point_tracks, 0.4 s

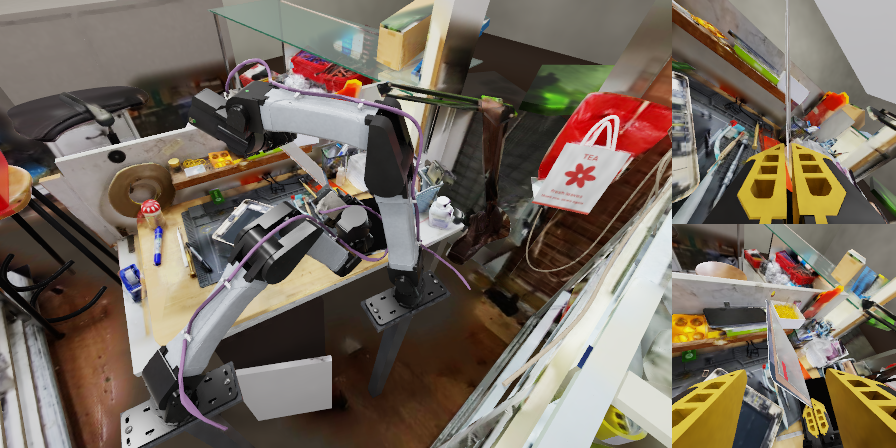R -152 -211 734, 10 -32 94, 93 -31 -21, 75. L -14 -84 850, -43 -72 55, 73 -63 -26, 2. Camera 682, 1 -69 -73
0: (253.6, 137.3, 0.621)
1: (254.0, 141.8, 0.743)
2: (289.6, 127.0, 0.724)
10: (350.9, 224.8, 0.784)
11: (333.9, 190.6, 0.847)
12: (328.0, 196.0, 0.853)

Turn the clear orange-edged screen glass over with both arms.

0: (251.2, 141.2, 0.637)
1: (252.4, 146.9, 0.761)
2: (287.0, 132.2, 0.742)
10: (351.3, 225.2, 0.784)
11: (334.3, 191.2, 0.848)
12: (329.0, 196.0, 0.853)
